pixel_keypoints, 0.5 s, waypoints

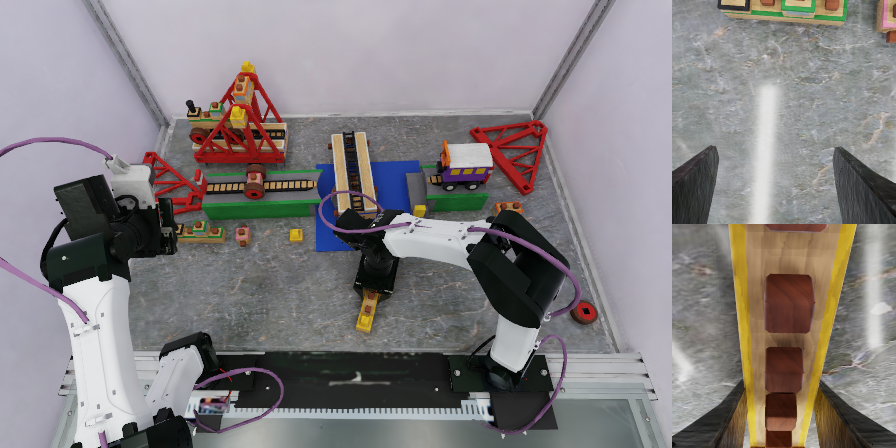R 82 165 861, 3 49 87, 96 23 -16, 31. L -341 23 714, -8 -24 97, 100 -2 7, 55. Camera 850, -3 -49 -87

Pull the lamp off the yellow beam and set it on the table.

R539579501529605500544610502 L329568518380565514345533525
